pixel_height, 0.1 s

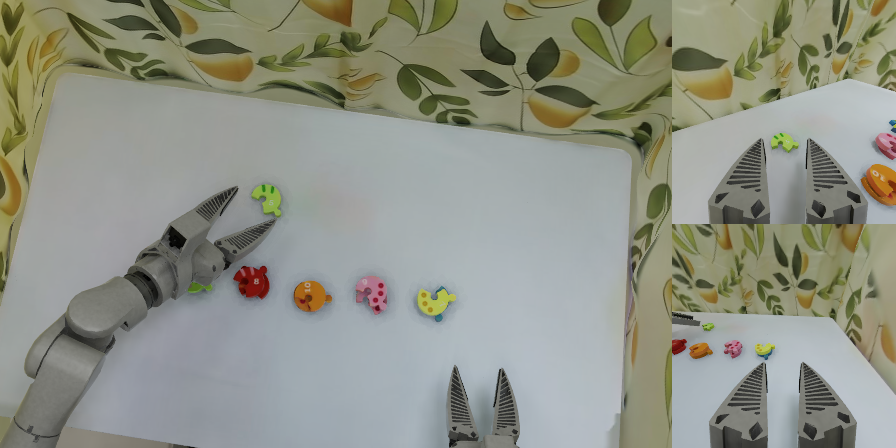R 212 1165 88, 5 49 87, 100 0 -6, 60. L -142 1191 359, 55 54 64, 76 -1 -65, 74. Camera 1247, 0 96 27, 100 0 0

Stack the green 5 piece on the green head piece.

R478378081500500500501 L252206058500501500501
